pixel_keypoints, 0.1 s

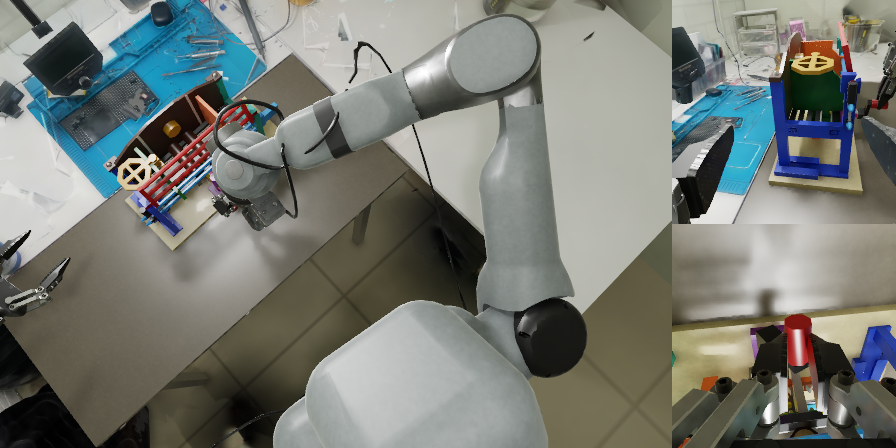R -205 -39 1027, -31 14 94, -70 63 -32, 15. L -480 38 883, 53 -75 39, 84 52 -14, 80. Camera 1074, 0 -26 -96

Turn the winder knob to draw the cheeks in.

R405448496400461494392471499 L159621500238558499191509500
